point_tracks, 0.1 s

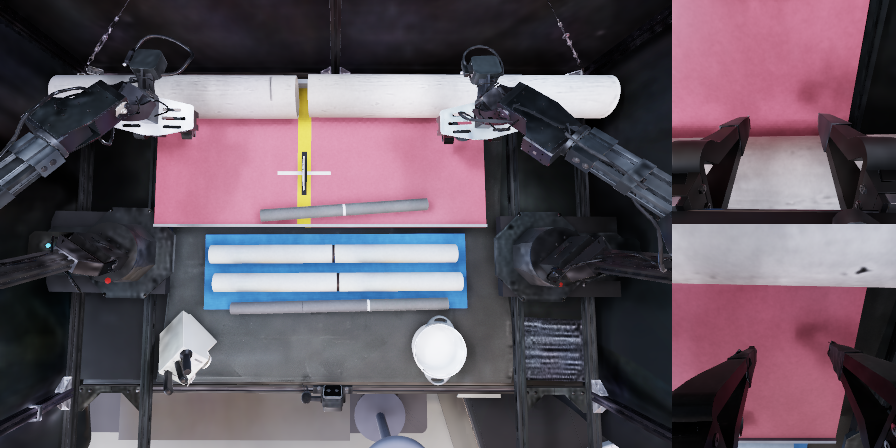R 262 -185 757, -1 -5 100, 100 -4 1, 56. L -330 -192 749, 2 -8 100, -100 -4 1, 56. Camera 861, 1 -8 -100
0: (484.3, 123.3, 0.637)
1: (442.4, 137.0, 0.757)
2: (478.3, 135.5, 0.757)
10: (146.3, 119.8, 0.629)
11: (159.5, 131.5, 0.749)
12: (195.7, 132.6, 0.748)

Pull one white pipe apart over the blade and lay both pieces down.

0: (478.8, 157.7, 0.625)
1: (435.1, 170.2, 0.743)
2: (469.0, 159.3, 0.746)
10: (159.1, 155.7, 0.621)
11: (174.8, 157.1, 0.742)
12: (208.5, 168.2, 0.739)
